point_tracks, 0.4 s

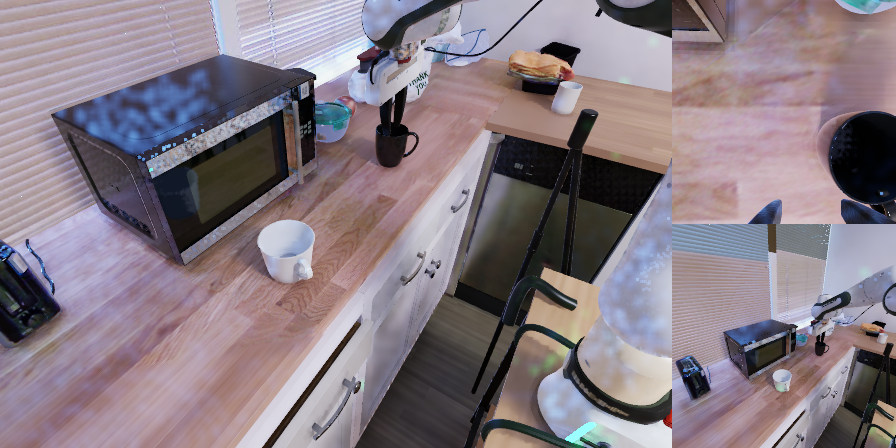R 133 -238 918, 4 74 67, 56 -57 60, 44. Camera 569, 0 -76 -65
0: (395.1, 73.8, 0.838)
1: (385.4, 129.9, 0.899)
2: (398.2, 118.7, 0.937)

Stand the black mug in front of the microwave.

0: (396.2, 71.6, 0.861)
1: (385.0, 126.8, 0.918)
2: (397.3, 116.9, 0.959)
